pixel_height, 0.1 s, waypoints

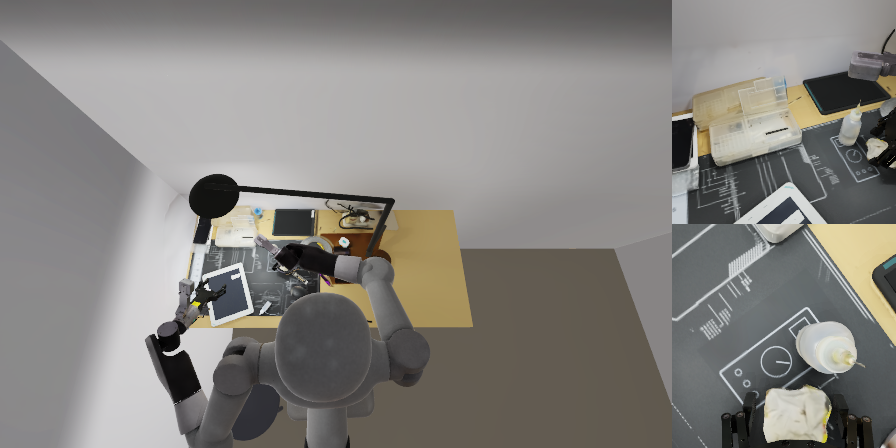R -240 1277 298, -27 94 20, 61 0 79, 69. L -470 1143 168, 22 62 75, 96 0 -28, 69. Camera 1312, 1 94 35, 100 -1 0

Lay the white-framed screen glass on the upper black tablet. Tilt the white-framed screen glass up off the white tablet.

R281261053500500500501 L214286163491482499500
